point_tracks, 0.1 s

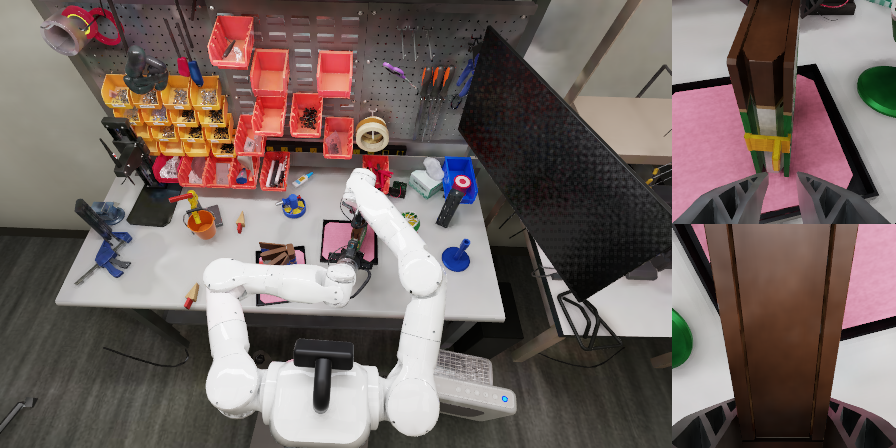R 105 -38 1299, 12 25 96, -94 -29 19, 32. L 65 100 1240, 21 -25 95, 96 24 -15, 15. Camera 1198, 1 -54 -84
0: (363.1, 203.8, 1.183)
1: (371.4, 215.7, 1.294)
2: (357.9, 211.6, 1.304)
10: (348.4, 264.7, 1.127)
11: (359.4, 253.7, 1.238)
12: (349.7, 251.2, 1.243)

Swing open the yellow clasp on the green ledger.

0: (363.1, 203.7, 1.183)
1: (367.3, 214.4, 1.297)
2: (362.1, 212.8, 1.301)
10: (348.0, 264.5, 1.128)
11: (358.9, 253.4, 1.238)
12: (349.2, 250.9, 1.244)
